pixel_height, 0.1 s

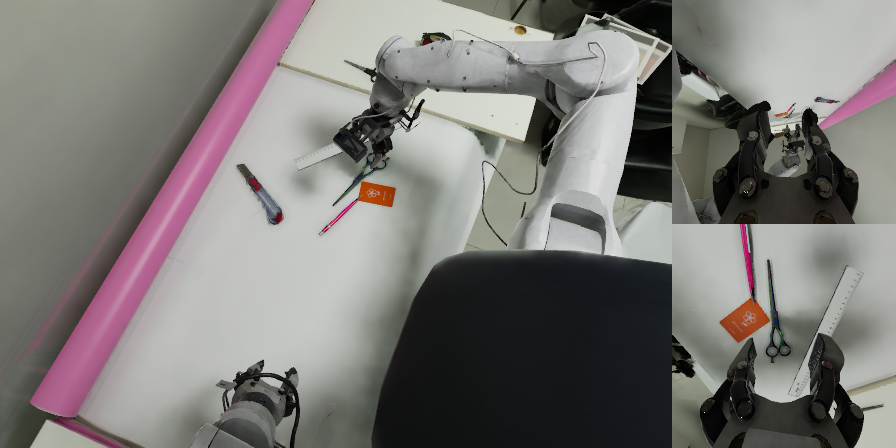R 59 841 522, -30 92 -23, -68 -4 73, 76. L -108 753 34, 6 88 47, -89 -16 42, 40. Camera 917, 0 92 38, 100 0 0

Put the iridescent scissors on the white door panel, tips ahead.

R362159073501495497501 L273374164500500500501
